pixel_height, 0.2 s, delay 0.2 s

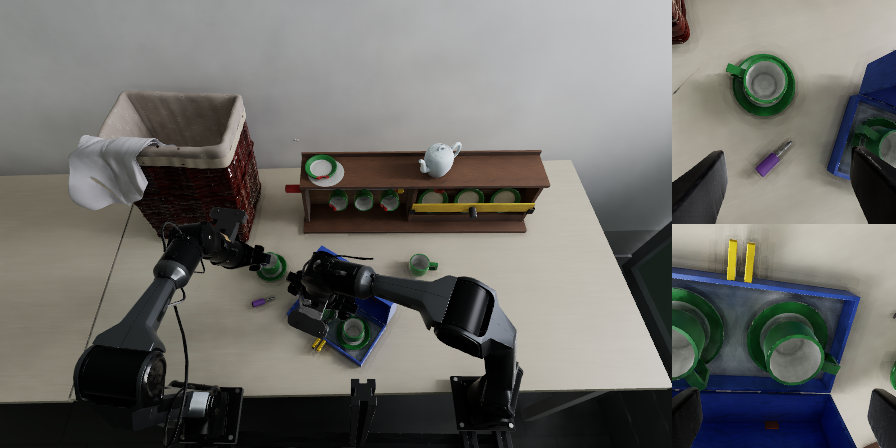R -60 866 363, -9 98 17, -89 -16 44, 93. L -222 805 444, 23 91 34, 96 -15 -24, 69. Camera 998, -2 83 55, 100 3 0

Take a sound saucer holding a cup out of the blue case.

R315304097503453482501 L203276191500462515501
